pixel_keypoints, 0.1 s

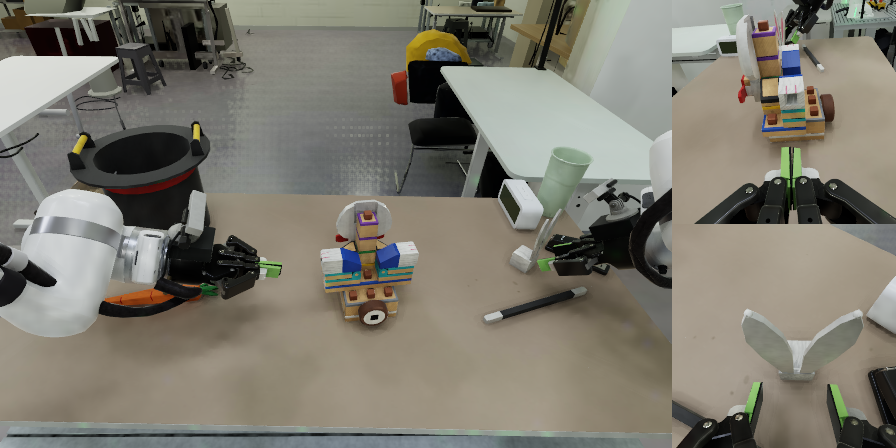R 428 67 741, -46 22 86, 77 -39 51, 57. L -107 79 639, 95 14 29, 15 62 -77, 0. Camera 562, 1 -78 -62

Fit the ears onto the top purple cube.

R774536515701562516717539511
